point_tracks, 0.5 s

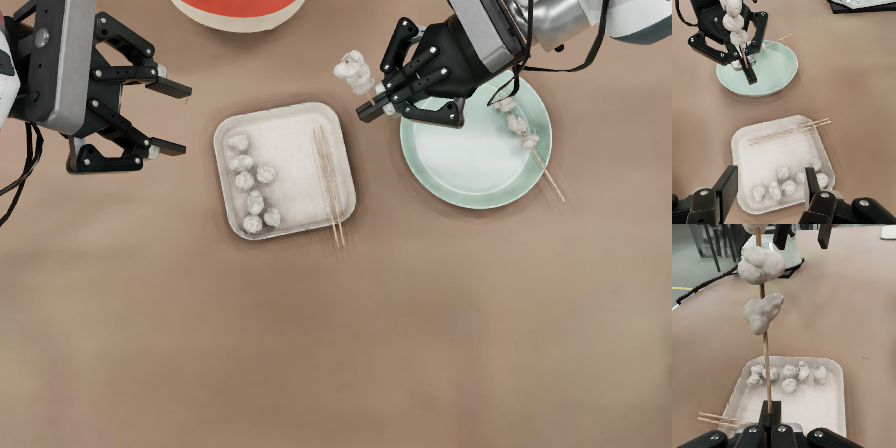R 37 -120 779, -81 46 37, -39 -89 24, 3. L -151 -97 690, 68 16 72, -5 98 -17, 52. Camera 858, 5 -19 -98
0: (470.7, 49.0, 0.734)
1: (375.4, 120.0, 0.776)
2: (366.8, 101.8, 0.781)
10: (52.0, 81.8, 0.604)
11: (171.0, 157.5, 0.684)
12: (177.9, 83.3, 0.696)

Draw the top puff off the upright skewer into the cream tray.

0: (445.6, 50.1, 0.792)
1: (353.0, 114.1, 0.799)
2: (344.1, 98.5, 0.802)
10: (203.4, -5.0, 0.559)
11: (310.9, 87.7, 0.639)
12: (315.2, 10.3, 0.653)
